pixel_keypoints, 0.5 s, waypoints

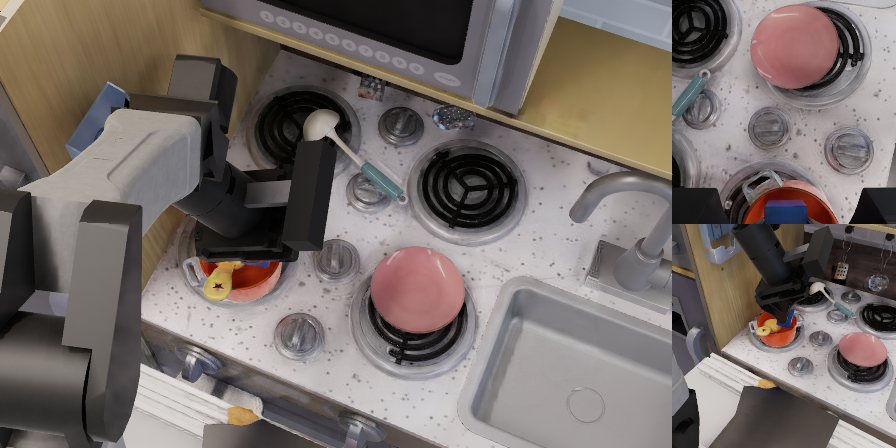R -84 19 928, 47 35 81, -14 94 -32, 27. Camera 918, 0 -46 -89

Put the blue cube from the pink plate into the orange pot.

R349468518420524510417551519
